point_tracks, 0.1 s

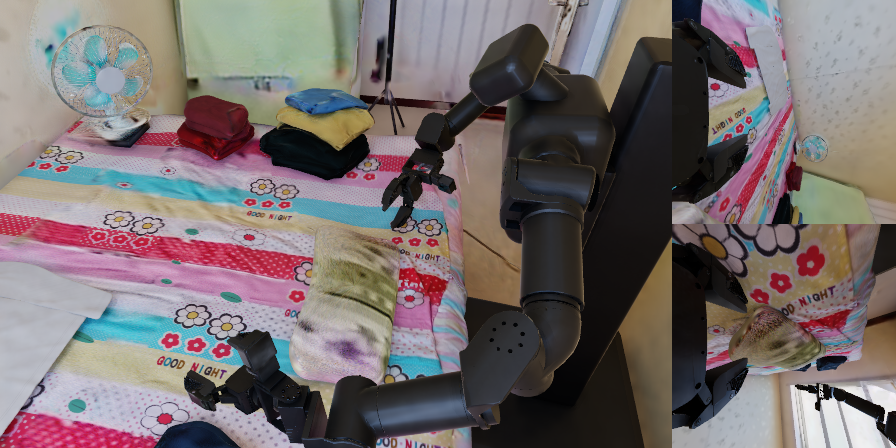R 148 -6 1445, -54 78 -31, -35 -55 -76, 82. L -242 244 919, -75 -21 63, 64 -48 60, 82. Camera 969, 1 -77 -63
0: (406.4, 190.9, 1.482)
1: (390.8, 231.2, 1.483)
2: (381.3, 212.1, 1.406)
10: (247.8, 380.4, 0.844)
11: (227.8, 337.1, 0.950)
12: (184.3, 372.3, 0.888)

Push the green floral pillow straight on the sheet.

0: (409.0, 179.3, 1.464)
1: (393.0, 220.0, 1.463)
2: (383.8, 199.4, 1.386)
10: (247.8, 380.4, 0.844)
11: (227.9, 337.2, 0.950)
12: (184.4, 372.3, 0.889)
